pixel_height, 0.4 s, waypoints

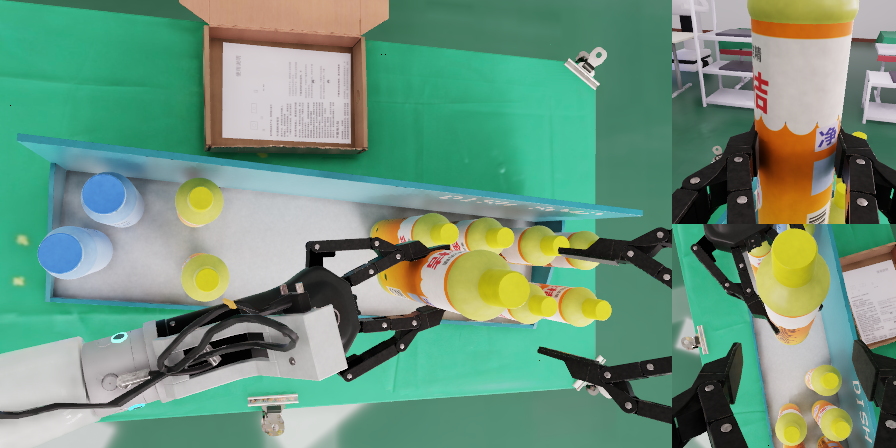R 280 381 -45, -55 83 14, 24 0 97, 72. L 230 478 -31, 97 0 25, 25 0 -97, 45. Camera 889, 26 96 3, 96 -26 0

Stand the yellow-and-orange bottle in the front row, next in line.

R521294488500499501501 L443277411501500500487
